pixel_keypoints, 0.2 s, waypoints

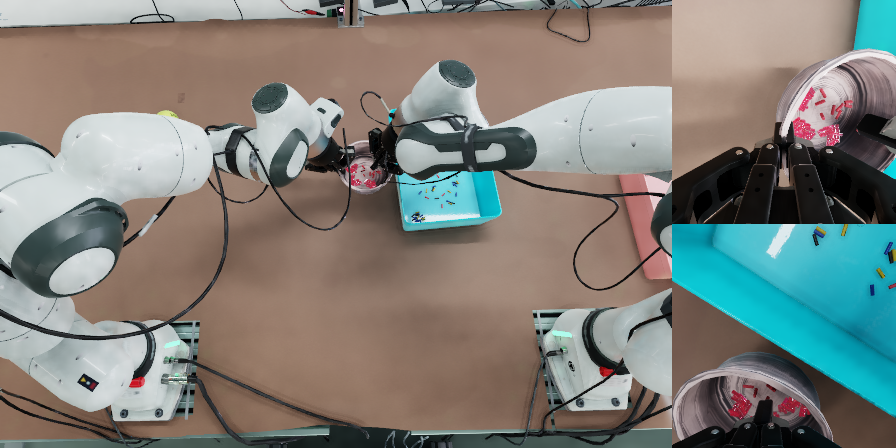R 99 -145 1036, -30 32 90, 57 81 -9, 2. L 12 -135 1043, 37 24 90, 93 -19 -32, 6. Camera 1069, -2 -30 -96

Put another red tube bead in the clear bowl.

R560375496537408496540415496 L486391500508419501501421499
